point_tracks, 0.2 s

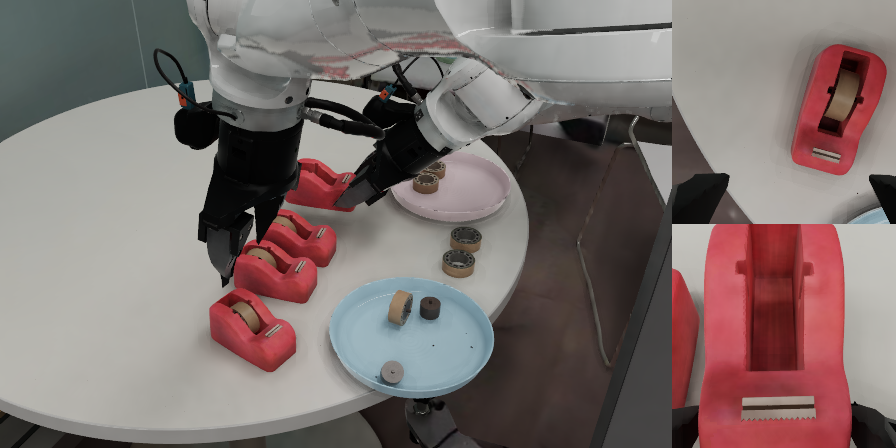R 13 -45 952, -66 46 59, 32 -54 78, 49. L -88 29 669, -16 77 62, 38 -53 76, 55. Camera 562, 0 -82 -57
0: (407.8, 146.2, 0.881)
1: (337.1, 204.6, 0.925)
2: (352.6, 179.4, 0.979)
10: (256.4, 150.9, 0.595)
11: (263.2, 233.4, 0.697)
12: (226.1, 276.6, 0.640)

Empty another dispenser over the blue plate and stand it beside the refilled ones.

0: (407.9, 146.2, 0.881)
1: (342.2, 196.3, 0.942)
2: (347.9, 187.0, 0.962)
10: (292.3, 155.9, 0.609)
11: (295.1, 236.0, 0.712)
12: (260.9, 279.0, 0.654)
